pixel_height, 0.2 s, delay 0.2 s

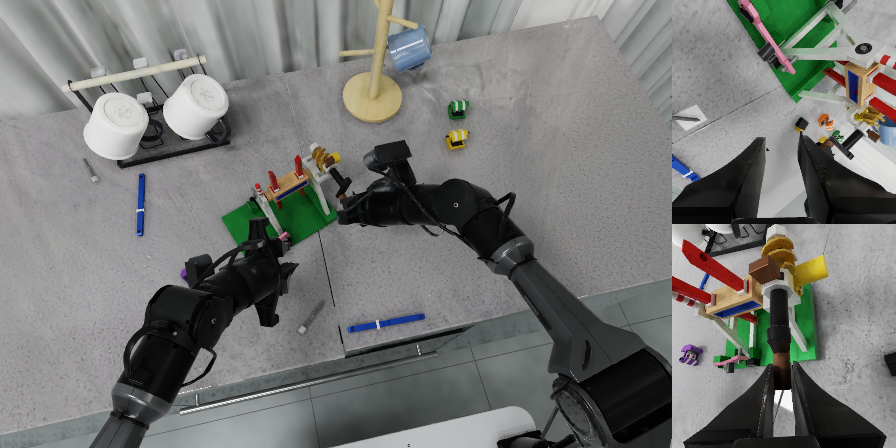R 17 645 315, -68 66 32, 72 50 48, 12. L -83 626 216, 36 74 57, -8 -58 81, 24. Camera 759, -1 92 40, 100 1 0

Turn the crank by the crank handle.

R359198115500502501488 L285257133500500500501
